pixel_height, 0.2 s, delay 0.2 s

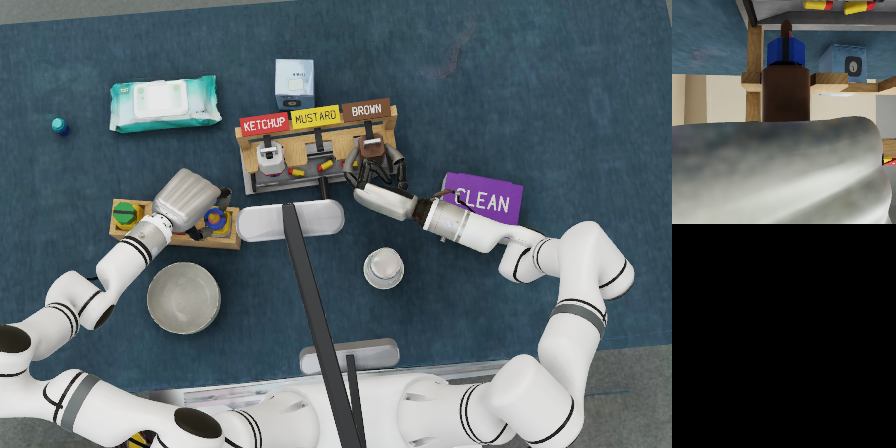R 64 1412 398, -12 45 89, -99 1 -14, 44, tips -19 92 124, -34 134 145, -32 81 87, -42 81 67, -56 83 54. L -214 1449 282, 34 92 -20, 51 -1 86, 35, tips -3 93 122, 13 128 146, 18 80 84, 35 78 77, 50 82 63. Camera 1569, 0 98 19, 100 0 0

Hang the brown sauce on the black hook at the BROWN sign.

R371144147500500500456t500500500i500499500 L214220120499464497465t500500500i500500500
